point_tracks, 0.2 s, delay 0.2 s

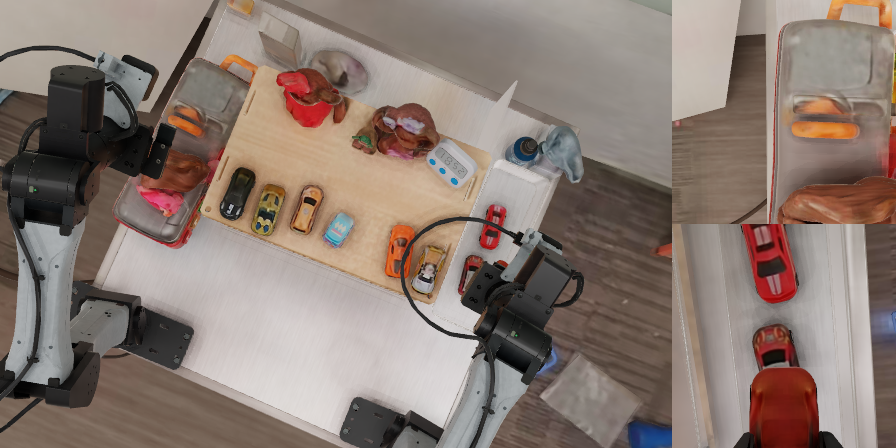R 226 78 1411, 4 -26 96, 88 47 9, 20. L -254 -133 1264, 19 -37 91, 92 39 -4, 97. Camera 1567, 0 -6 -100
0: (508.9, 309.9, 1.295)
1: (486.1, 273.6, 1.409)
2: (510.7, 286.9, 1.413)
10: (92.6, 146.2, 1.155)
11: (175.2, 135.5, 1.262)
12: (89.5, 99.1, 1.266)

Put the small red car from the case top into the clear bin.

0: (495.3, 299.4, 1.350)
1: (477.2, 271.3, 1.466)
2: (489.6, 277.0, 1.468)
10: (92.6, 146.2, 1.155)
11: (175.5, 135.6, 1.262)
12: (89.2, 98.9, 1.266)
